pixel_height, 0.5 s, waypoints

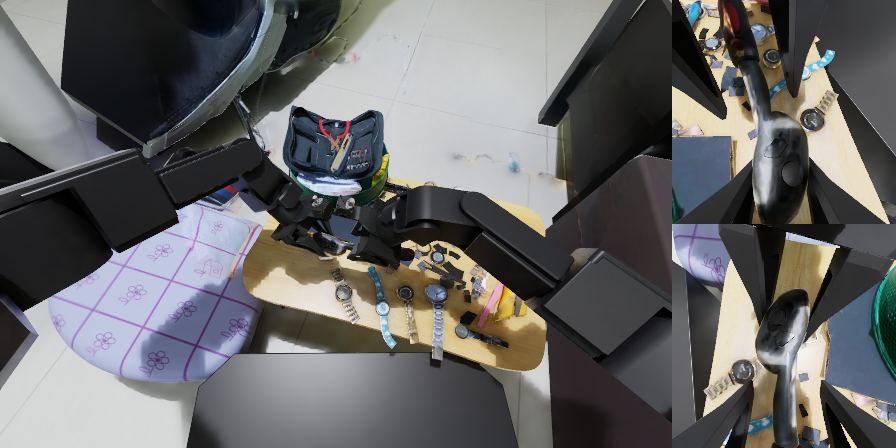R 35 509 253, -56 82 10, 17 0 98, 50. L -24 528 263, 62 71 -33, -47 0 -88, 36. Base. Camera 626, 0 86 51, 100 0 0

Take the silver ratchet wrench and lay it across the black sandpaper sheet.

R371242151497499501501 L323244098500500500464 B500500501
